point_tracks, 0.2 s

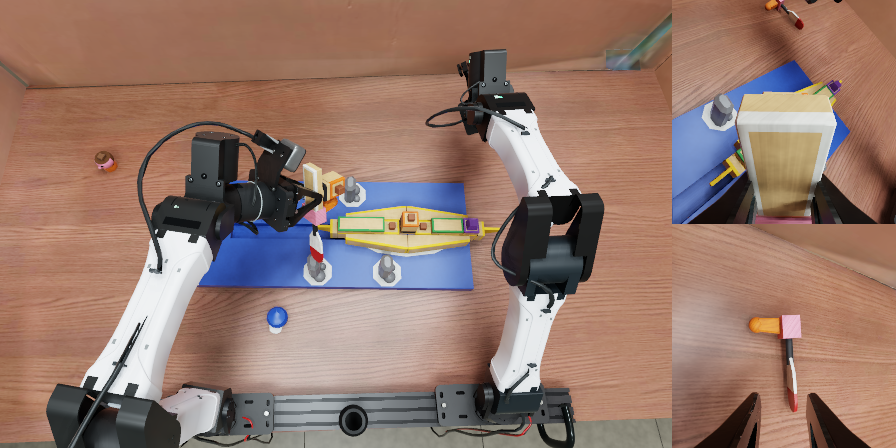R 322 -237 914, 39 -25 89, 86 -26 -45, 28. L -43 -47 724, 74 -13 66, 64 43 -64, 31. Camera 909, 0 -36 -93
0: (485.5, 111.4, 0.808)
1: (479.3, 114.2, 0.925)
2: (502.5, 105.7, 0.903)
10: (246.2, 202.5, 0.645)
11: (319.5, 201.6, 0.708)
12: (300.9, 189.5, 0.740)

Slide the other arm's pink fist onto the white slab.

0: (482.2, 111.9, 0.859)
1: (481.8, 121.8, 0.975)
2: (502.8, 112.3, 0.952)
10: (245.4, 198.0, 0.631)
11: (319.0, 193.8, 0.694)
12: (305.7, 183.7, 0.718)
